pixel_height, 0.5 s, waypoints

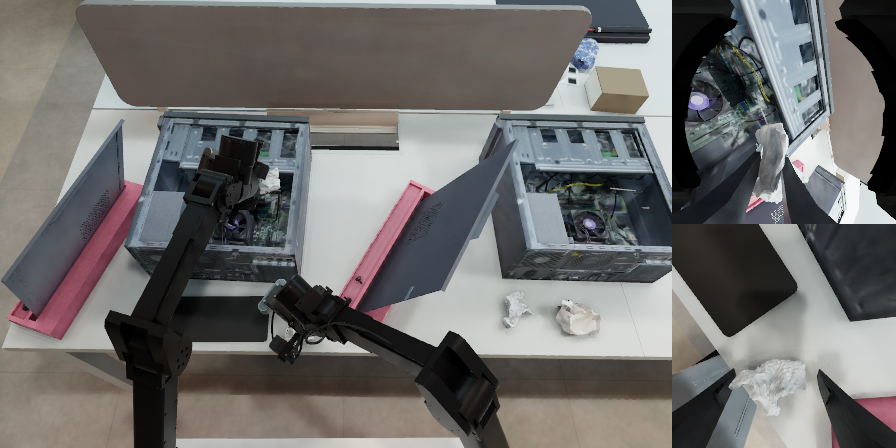R -78 971 307, -32 92 22, 57 0 82, 87. L -163 785 561, 8 77 64, 37 -62 69, 21. Camera 999, 1 86 50, 100 -1 0

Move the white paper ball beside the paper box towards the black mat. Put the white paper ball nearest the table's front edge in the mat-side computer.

R302326057500500499501 L258189181494499498479
